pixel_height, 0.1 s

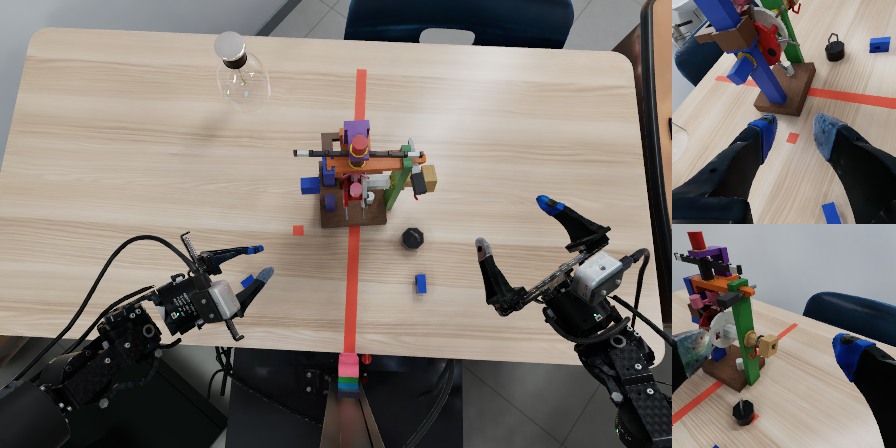R 224 532 121, -54 0 84, 84 1 54, 92. L -102 619 84, 80 31 52, 39 39 -83, 28. Camera 762, 0 98 22, 100 0 0

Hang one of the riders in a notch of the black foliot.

R512221230500500500501 L239279099472484496508
